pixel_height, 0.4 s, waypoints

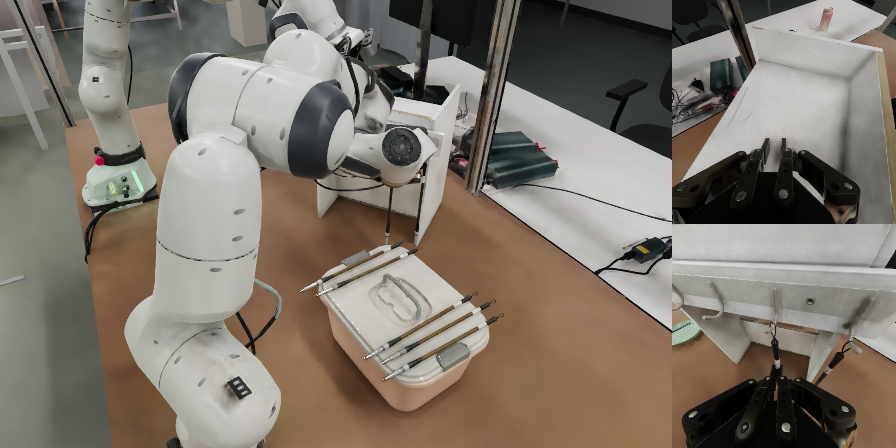R 137 644 997, 8 67 74, 99 1 -12, 6. L 98 544 1215, 51 86 -7, -12 -1 -99, 23. Camera 878, 0 62 79, 100 1 0

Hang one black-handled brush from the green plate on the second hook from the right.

R392180231500500499494 L371115305500500503499
